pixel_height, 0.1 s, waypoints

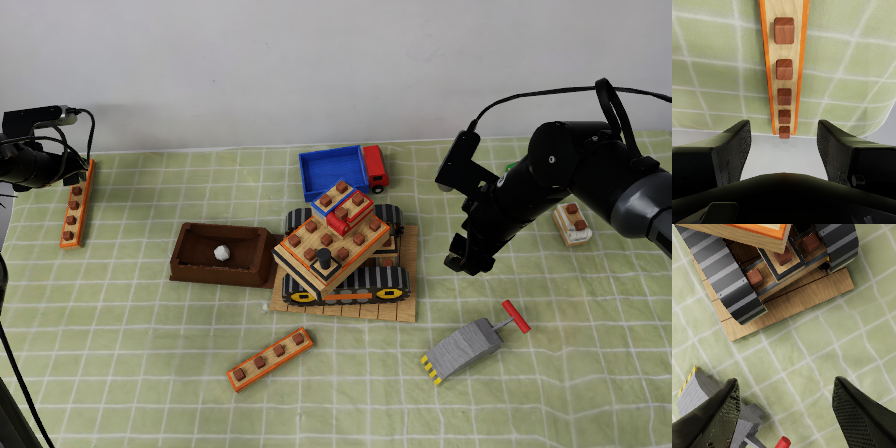R 137 564 324, -28 95 12, 48 3 88, 57. L -507 644 526, -6 87 49, -99 0 -12, 54. Camera 711, -4 84 54, 100 5 0

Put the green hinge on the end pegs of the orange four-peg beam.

R489221156504520501501 L063176067500500500501
